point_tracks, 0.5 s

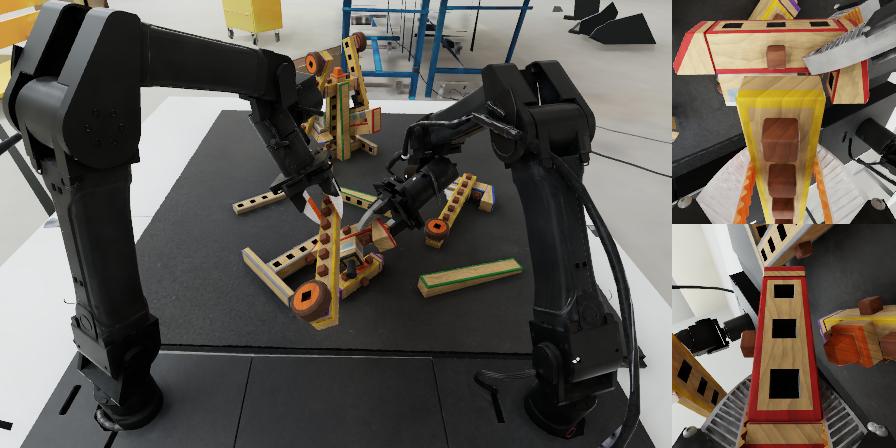R 63 13 671, -77 63 -8, 49 68 55, 31. L -15 -20 608, 49 79 36, 86 -37 -36, 31. Camera 557, 1 -77 -64
0: (419.1, 190.6, 0.681)
1: (364.0, 221.4, 0.657)
2: (376.2, 239.9, 0.685)
10: (288.8, 150.2, 0.565)
11: (340.3, 206.4, 0.599)
12: (314.6, 217.8, 0.618)

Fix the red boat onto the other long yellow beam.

0: (419.1, 190.7, 0.681)
1: (365.4, 223.7, 0.660)
2: (374.8, 237.9, 0.682)
10: (299.2, 163.6, 0.586)
11: (343.9, 220.5, 0.619)
12: (323.7, 228.6, 0.633)
